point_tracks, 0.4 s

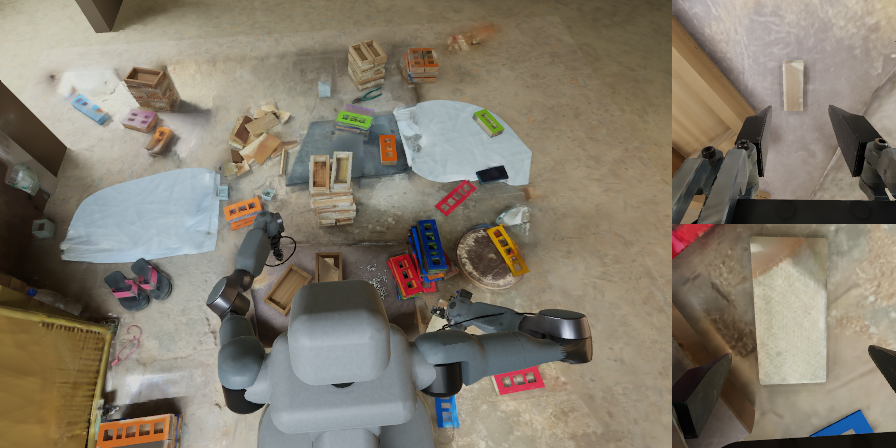R 451 393 1475, 10 34 93, 88 41 -25, 101. L -254 143 1612, 2 49 87, -38 -80 46, 44. Camera 1587, -2 -49 -87
0: (451.7, 316.7, 1.363)
1: (432.0, 312.7, 1.490)
2: (460.1, 326.8, 1.460)
10: (274.7, 244.2, 1.507)
11: (277.1, 250.0, 1.627)
12: (281.4, 262.0, 1.598)

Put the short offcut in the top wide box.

0: (451.8, 316.7, 1.363)
1: (431.9, 312.6, 1.490)
2: (460.1, 326.8, 1.460)
10: (276.8, 250.4, 1.548)
11: (279.0, 255.8, 1.668)
12: (283.4, 267.6, 1.638)
